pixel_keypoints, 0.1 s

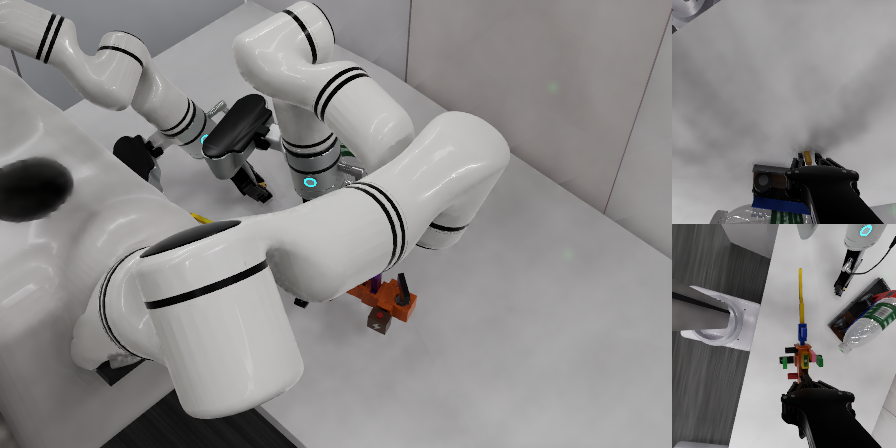R 2 47 1099, 15 65 75, 47 -71 53, 8. L -113 -54 1367, 46 41 79, -41 -69 60, 21. Camera 1012, 0 -66 -75

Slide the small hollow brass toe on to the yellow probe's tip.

R486457500498568502506549498 L381391501421436500430461502
